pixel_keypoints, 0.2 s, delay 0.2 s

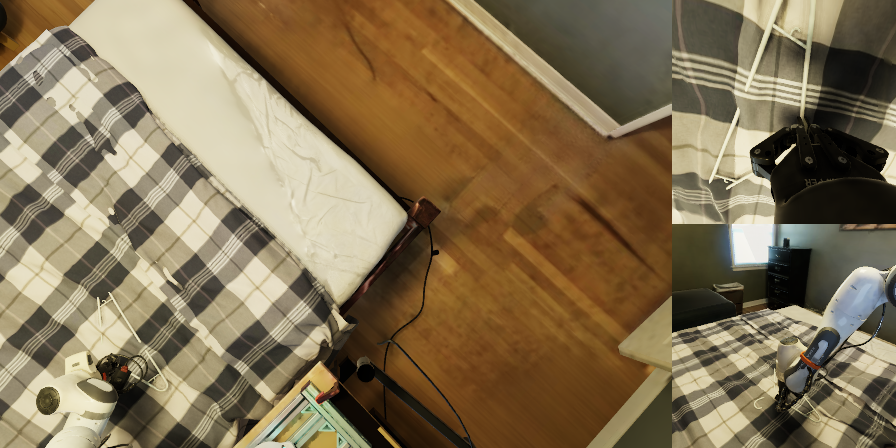R -732 479 1390, -1 10 99, -46 88 -9, 6. Camera 1445, 0 -7 -100

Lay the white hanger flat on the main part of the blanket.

R264724512286708511283715512
